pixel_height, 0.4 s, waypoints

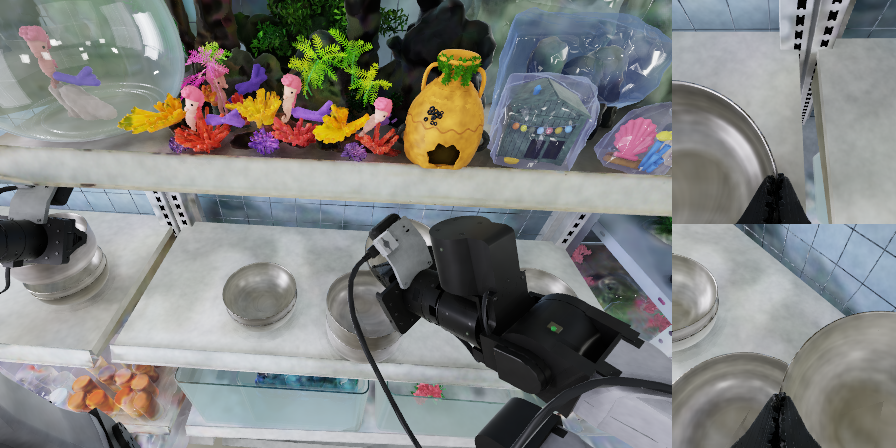R 71 390 315, -47 51 72, 75 -21 63, 2. L -423 415 400, 6 69 72, 100 -1 -8, 4. Camera 555, 1 68 73, 100 -2 0

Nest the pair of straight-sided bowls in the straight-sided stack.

R332260181503502502498 L079238140500500500496
